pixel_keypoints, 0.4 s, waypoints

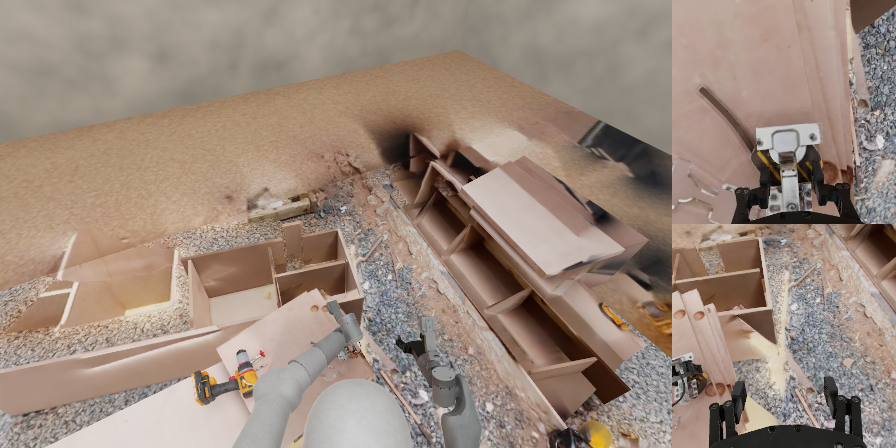R 252 384 1162, -12 -19 98, 99 -8 11, 70. L 20 479 1356, -12 51 85, 90 -30 31, 40. Camera 1403, 2 -69 -72

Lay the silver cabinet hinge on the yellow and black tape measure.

L510671500515676502496689498
